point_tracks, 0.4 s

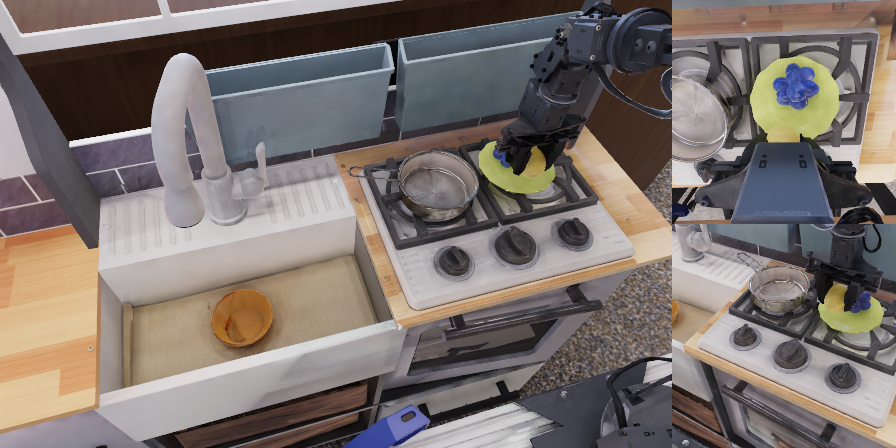R 230 -77 571, -1 62 79, 97 -18 15, 30. Camera 482, 1 -60 -80
0: (568.7, 71.8, 0.476)
1: (510.2, 162.7, 0.567)
2: (548.9, 155.9, 0.574)

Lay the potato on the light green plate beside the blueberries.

0: (580.4, 68.9, 0.476)
1: (525.5, 158.7, 0.568)
2: (553.1, 153.8, 0.573)
